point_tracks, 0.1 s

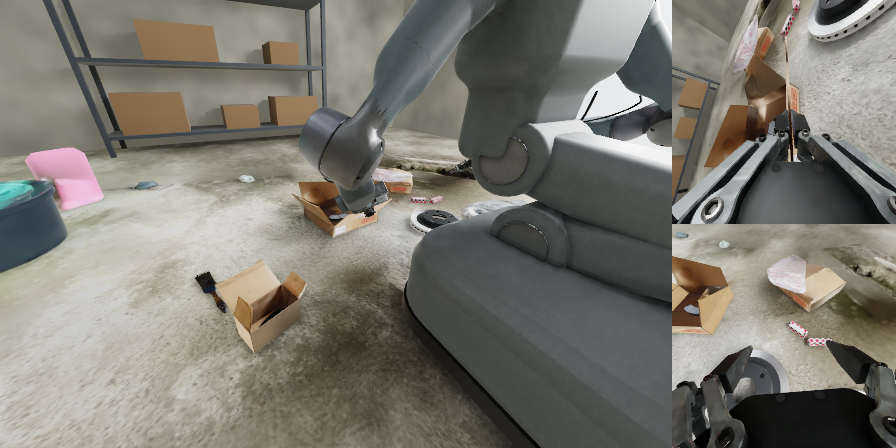R 534 -240 1164, -50 26 83, 75 -35 56, 101. L 138 -64 1013, 27 6 96, 42 89 -17, 5. Camera 569, 0 -88 -48
0: (475.1, 160.6, 1.065)
1: (443.8, 175.7, 1.130)
2: (456.5, 169.6, 1.198)
10: (365.3, 204.3, 0.898)
11: (371.1, 210.9, 1.011)
12: (368.5, 205.5, 1.015)

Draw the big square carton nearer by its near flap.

10: (368.6, 205.8, 0.871)
11: (375.4, 212.3, 0.983)
12: (373.1, 207.9, 0.987)
